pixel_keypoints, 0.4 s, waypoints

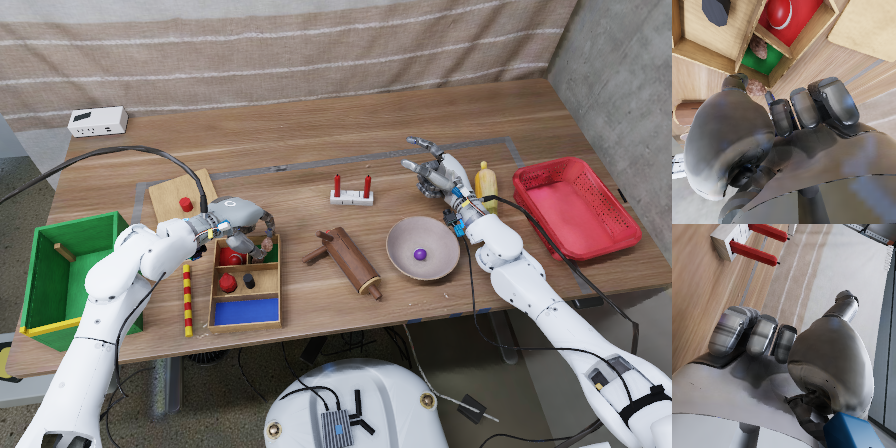R 155 -149 912, -97 -25 8, -22 58 -79, 95, tips -63 -111 233, -62 -224 231, -20 -142 134, 1 -143 131, 21 -149 124. L -156 45 893, 14 56 82, 17 -83 54, 33, tips -66 145 219, -67 190 220, -32 149 122, -11 150 120, 9 156 113. Camera 850, 0 -54 -84

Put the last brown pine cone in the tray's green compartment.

Rr500500500 L415498527432537514429547534t500499500i500499500l500500500
